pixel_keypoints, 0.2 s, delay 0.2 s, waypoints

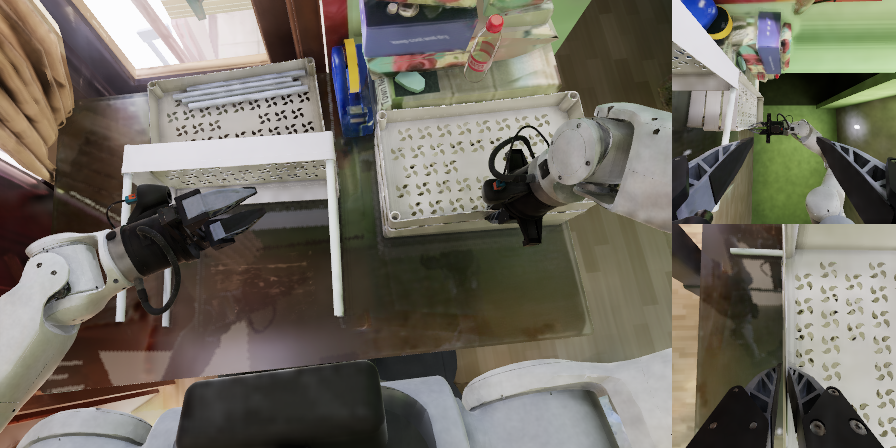R 264 -17 771, -21 28 94, -9 -96 26, 4. L -110 -22 610, 92 -39 7, -4 -26 -97, 79. Camera 892, -4 -26 -96

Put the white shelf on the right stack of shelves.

R701449506659504502654467508 L331528499407456496424491503
